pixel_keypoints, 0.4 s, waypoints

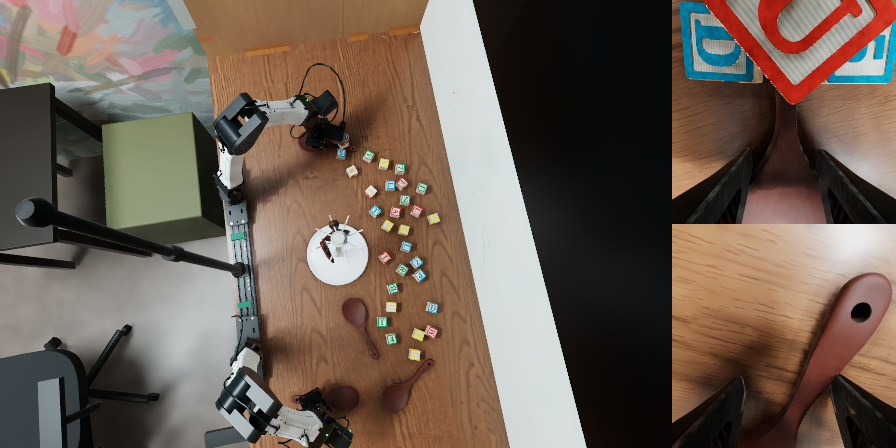R -66 566 1162, -10 21 97, -45 -88 15, 58. L -44 -291 1320, 24 23 94, -16 97 -20, 49. Camera 1261, 0 -18 -98

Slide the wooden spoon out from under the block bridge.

R481798492484793494476766492 L465350493475389493479359494
